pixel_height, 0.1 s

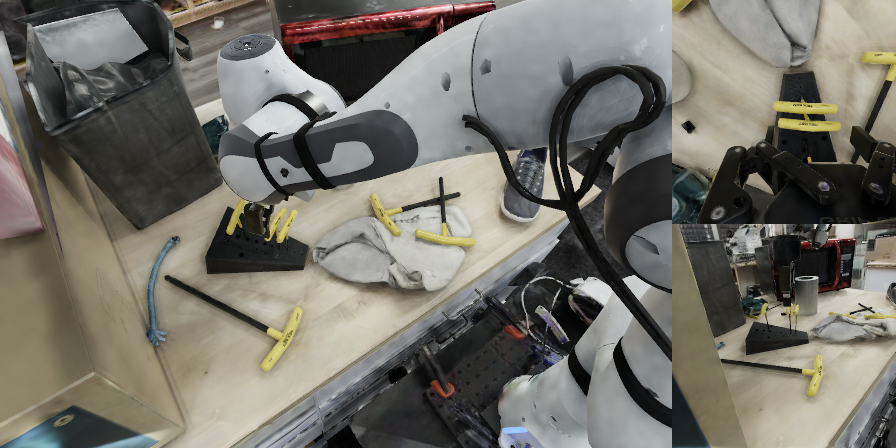R -115 630 436, -2 100 -4, -30 -4 -95, 88. Camera 760, 0 83 56, 100 0 0

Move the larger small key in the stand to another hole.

R275219125500505500500
